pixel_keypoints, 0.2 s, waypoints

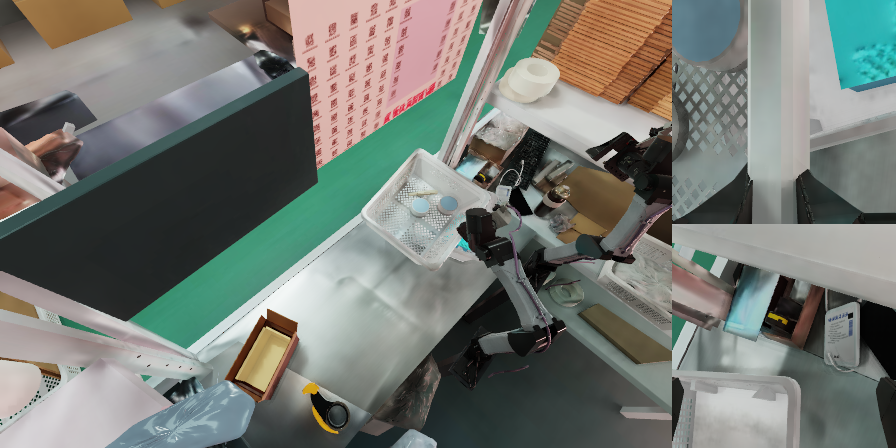R 868 -219 1004, 17 -59 79, 85 50 20, 87. L 456 4 1084, 30 -41 86, 70 71 9, 12. Camera 1260, -1 -51 -86

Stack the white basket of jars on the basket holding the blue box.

R783426500751387500773414500 L646514515638494519634490518
